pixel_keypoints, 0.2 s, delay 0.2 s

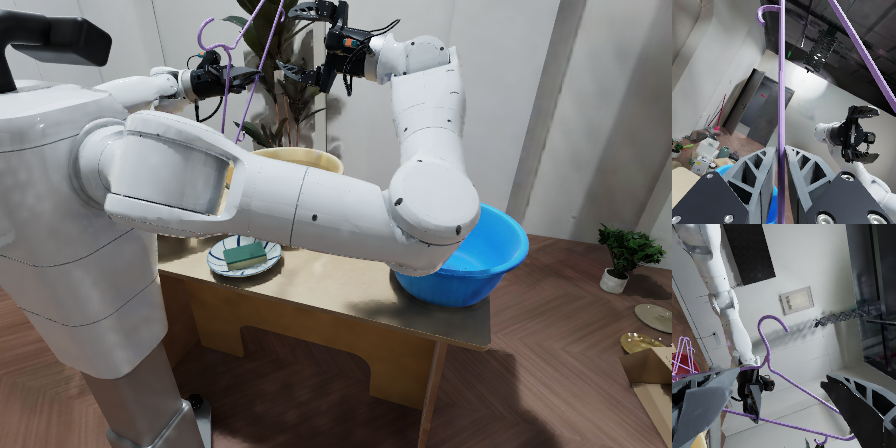R -84 -332 678, -93 -30 23, 24 -94 -24, 79. L -189 -359 895, 96 -7 -26, -26 0 -96, 5. Camera 637, 0 -86 -51

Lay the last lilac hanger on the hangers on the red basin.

R529250490460276492473185490 L359305513404298541406303533
